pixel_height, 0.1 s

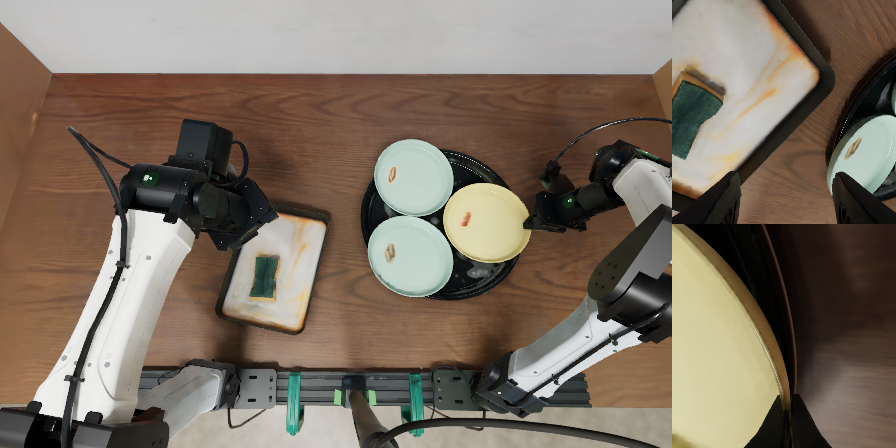R 417 744 263, -28 96 1, 95 28 -9, 3. L -127 586 212, 30 93 19, 77 -36 53, 45. Camera 786, 0 94 34, 100 0 0

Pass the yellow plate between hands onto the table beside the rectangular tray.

R534220063500500501497 L263222199500500500499
